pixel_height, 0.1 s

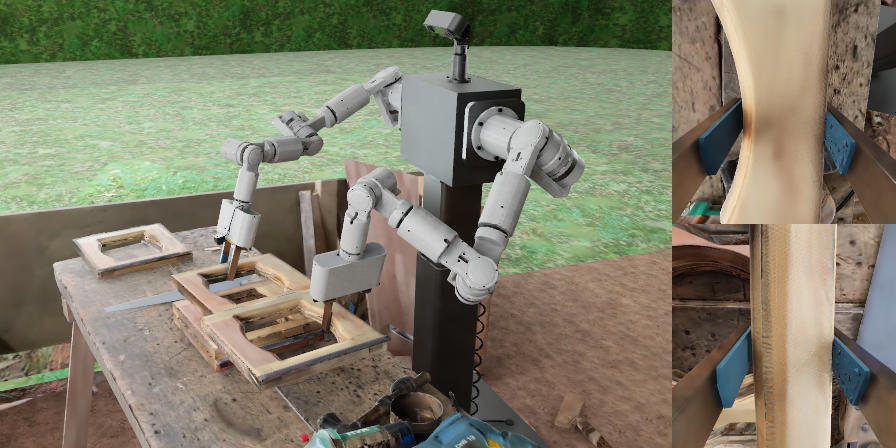R -291 793 1798, -24 95 -18, -52 3 85, 48. L 6 749 1438, -14 96 24, 86 -1 52, 55. Camera 913, 0 34 94, 100 0 0

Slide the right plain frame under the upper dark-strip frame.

R227275112500501500457 L339321164500500500459
